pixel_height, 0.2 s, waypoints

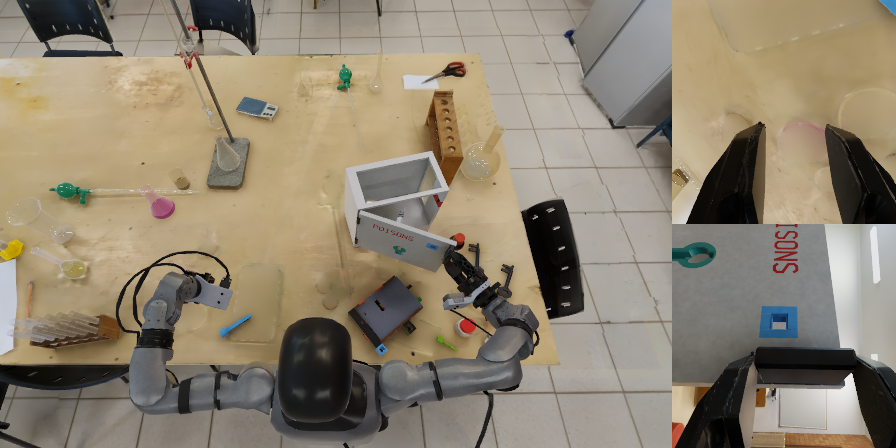R 267 798 302, -58 1 82, -1 -100 0, 52. L -335 872 252, 4 96 28, -33 27 -91, 33. Camera 1024, -1 90 44, 100 1 0

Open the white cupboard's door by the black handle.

R444269224500490501494 L209288153500500500501
